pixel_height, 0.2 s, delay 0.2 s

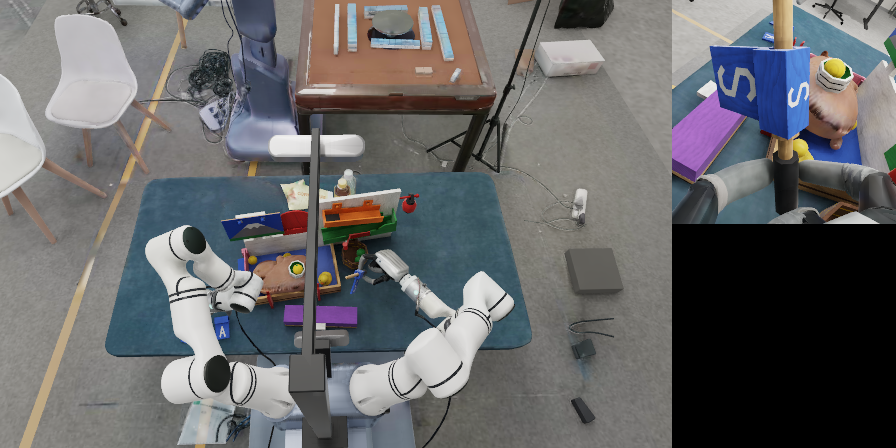R 78 1133 512, -87 48 -11, -31 -36 88, 15, tips 3 99 117, -12 115 149, -15 79 83, -30 81 74, -49 81 77. L -353 1150 397, 35 92 20, -92 29 26, 63, tips 8 82 134, 26 137 148, 27 71 84, 38 80 72, 51 86 60. Camera 1290, 0 85 52, 100 0 0

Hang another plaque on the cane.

R362273156500500500485t500500500i500500500r500500500l500500500 L206320110510501510507t500501500i500499500m500500500r500500500
